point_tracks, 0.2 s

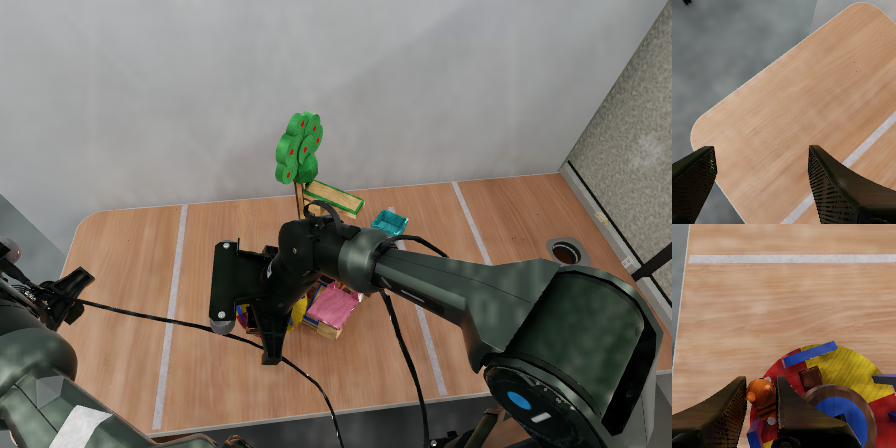R -121 145 576, -44 58 68, -11 -79 60, 17. L -366 133 471, -44 28 85, 54 -68 50, 58. Camera 657, 0 -60 -80
0: (282.7, 283.2, 0.494)
1: (254.2, 333.5, 0.565)
2: (254.6, 309.9, 0.587)
10: (6.3, 328.9, 0.368)
11: (63.0, 307.9, 0.490)
12: (3.1, 361.2, 0.451)

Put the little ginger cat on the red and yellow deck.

0: (282.9, 283.9, 0.496)
1: (254.6, 328.2, 0.573)
2: (254.8, 315.5, 0.585)
10: (6.1, 329.0, 0.368)
11: (63.6, 307.4, 0.491)
12: (2.1, 361.9, 0.450)
